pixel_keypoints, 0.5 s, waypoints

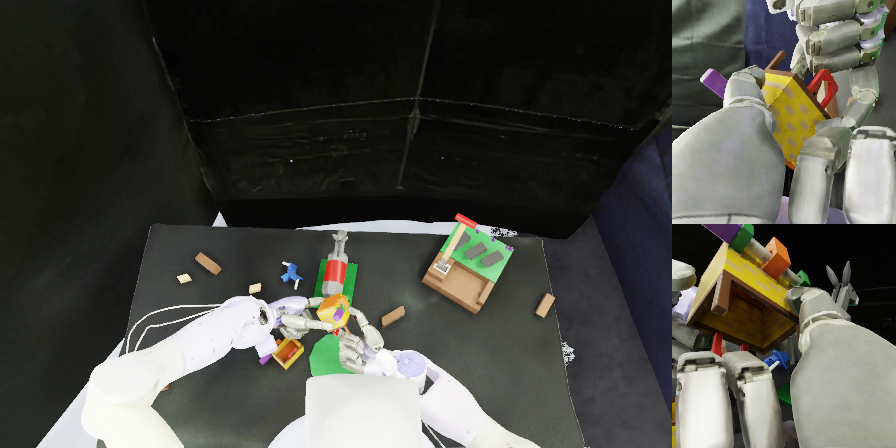R 11 226 1164, -48 -86 -16, 84 -39 -38, 48, tips -45 -74 198, -43 -132 196, -18 -81 94, 4 -77 91, 19 -89 78. L -15 244 1157, 91 40 -10, 19 -20 96, 81, tips -56 57 197, -55 152 196, -19 77 97, 5 76 97, 19 85 80. Camera 1285, 1 -48 -88

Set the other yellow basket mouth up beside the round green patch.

R527695500496641497513631503t500500500 L437609505486626508476652502
